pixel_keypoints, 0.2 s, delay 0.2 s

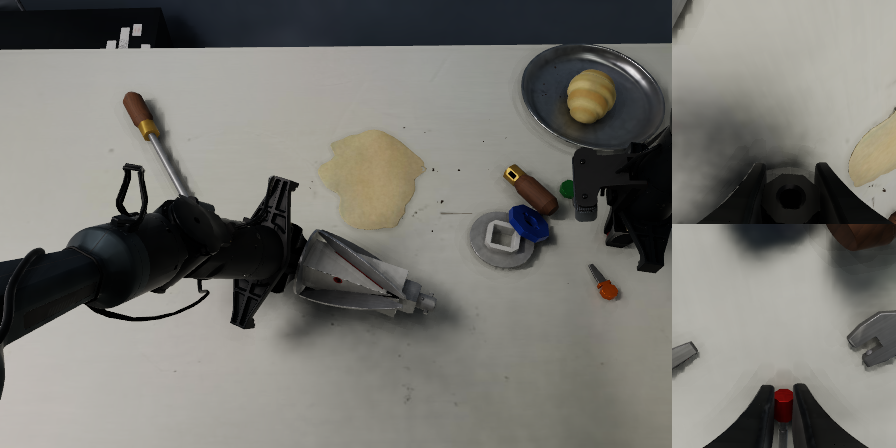R 348 12 715, 0 50 86, 17 -85 50, 9. L -48 38 677, 42 10 90, 30 -95 -3, 26. Camera 640, 0 -49 -87

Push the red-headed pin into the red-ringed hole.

R826434502781538496778493506 L402538500462535500457559499
